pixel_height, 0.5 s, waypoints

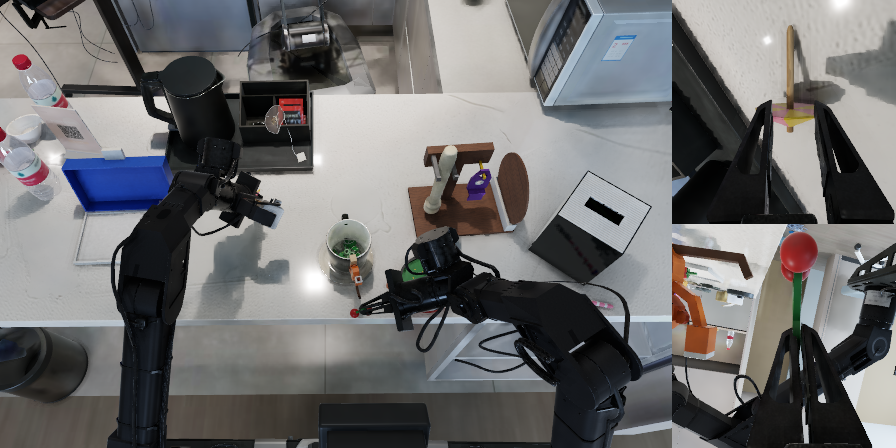R 53 826 278, -83 55 -4, 17 19 -97, 4. L -172 861 523, 28 87 41, -44 50 -74, 23. Camera 918, 0 88 48, 100 0 0

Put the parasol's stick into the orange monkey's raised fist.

R365300090503499501497 L267205016499501500498
